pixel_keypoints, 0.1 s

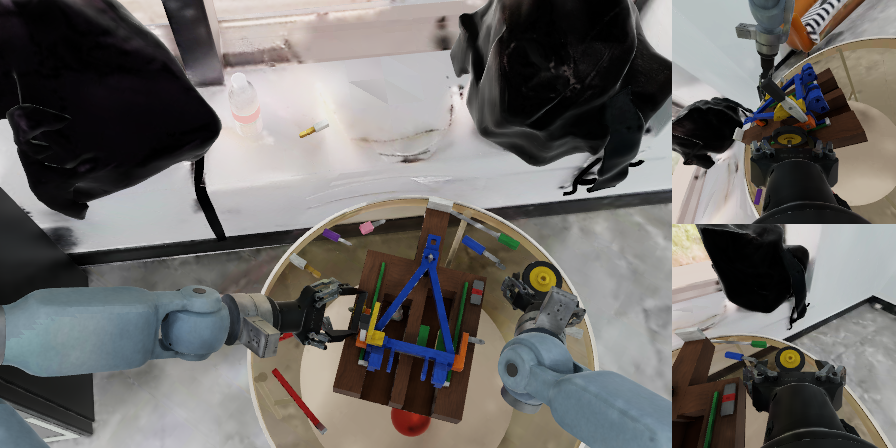R 366 106 1187, 31 -30 90, 90 40 -18, 93. L 36 147 1128, 79 2 61, -21 95 23, 72. Camera 1232, 0 -40 -92

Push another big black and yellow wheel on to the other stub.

R704631505676569505737609505 L463637500516666499527595501
